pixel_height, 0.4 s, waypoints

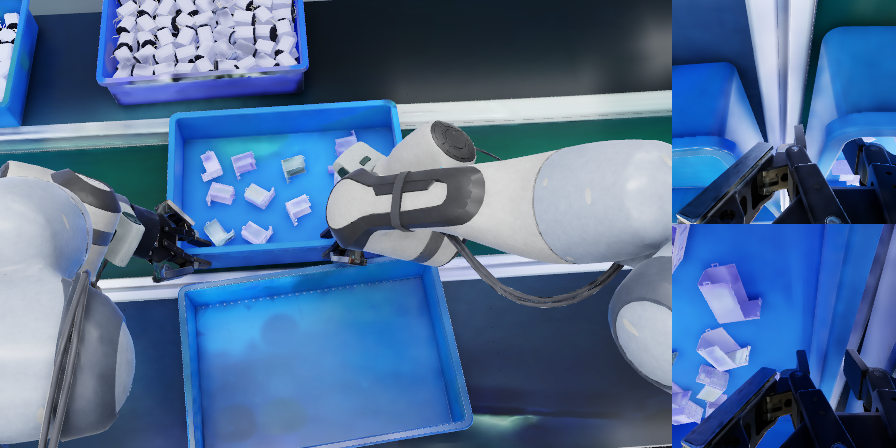R -11 1008 453, -46 89 -2, 7 2 -100, 33. L -221 1015 439, 62 78 6, -8 -1 100, 34. Camera 1081, 0 90 44, 100 0 0

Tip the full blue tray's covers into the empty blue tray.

R330245074500500500501 L203255066500500500499
